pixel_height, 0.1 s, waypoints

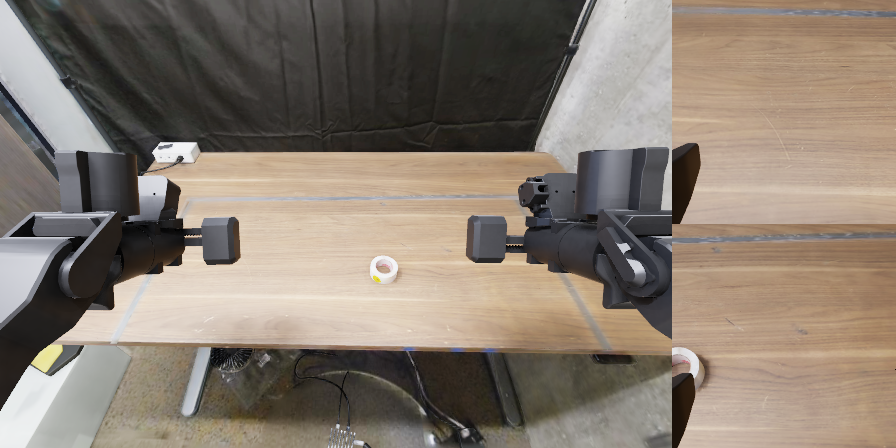R 267 354 316, 1 65 76, 100 1 -2, 86. L -227 351 316, 2 65 76, 100 -2 -1, 85. Camera 641, -1 72 69, 100 2 0

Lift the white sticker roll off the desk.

R483241257
